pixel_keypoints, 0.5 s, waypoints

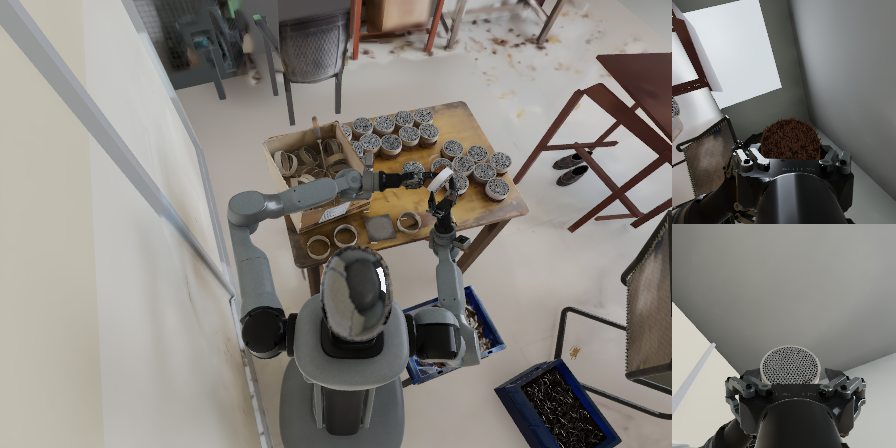R 332 -129 1150, -23 -75 -62, 71 -56 42, 100. L 326 -142 1147, 98 -2 -20, -20 -14 -97, 81. Camera 1271, 1 -48 -88

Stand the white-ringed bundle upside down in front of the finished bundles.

R607477488596442495612422481 L565435500604428518602435483
